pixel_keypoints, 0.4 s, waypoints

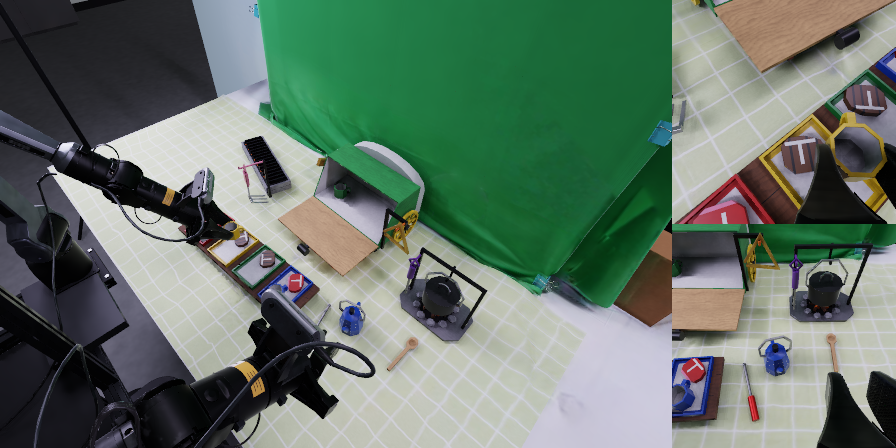R -15 167 493, 59 -6 81, 70 53 -47, 20. L -242 10 788, 70 40 60, 16 73 -67, 32. Camera 698, 0 -66 -75

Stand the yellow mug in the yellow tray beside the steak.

R426733506479665508502697504 L329479495382524495383500488
